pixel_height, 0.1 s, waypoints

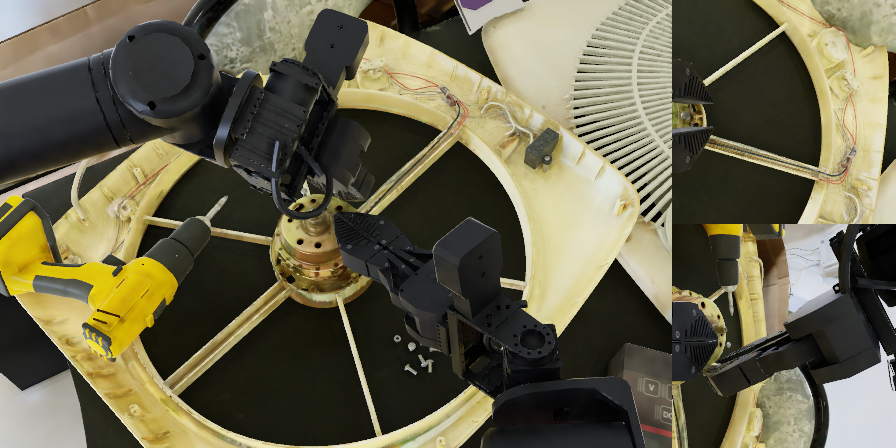R 21 714 383, -63 36 69, 75 4 66, 0. L 13 731 449, 15 94 31, 90 0 -43, 23. Camera 848, 1 88 48, 100 -1 0

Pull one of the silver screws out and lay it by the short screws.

R347233128498500499500 L339182117500500499477
